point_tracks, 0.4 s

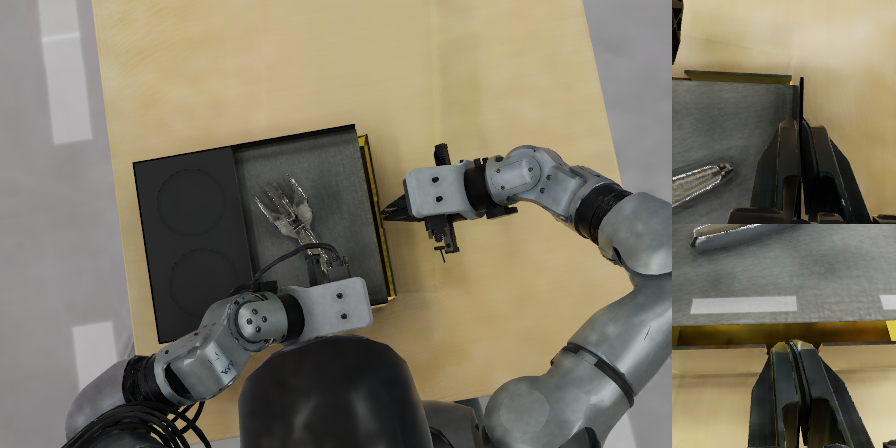R 64 -12 915, -80 23 55, -17 -97 16, 0. L 25 93 887, 70 -2 71, 18 97 -15, 2. Camera 968, 0 -15 -99
0: (486.7, 186.5, 0.849)
1: (393.3, 221.9, 0.914)
2: (390.0, 204.9, 0.917)
10: (277.3, 319.0, 0.801)
11: (360.5, 317.4, 0.885)
12: (356.9, 297.6, 0.889)

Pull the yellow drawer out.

0: (469.1, 189.7, 0.863)
1: (379.1, 223.8, 0.929)
2: (376.0, 207.0, 0.932)
10: (277.3, 318.9, 0.801)
11: (360.3, 316.4, 0.885)
12: (357.0, 298.5, 0.888)
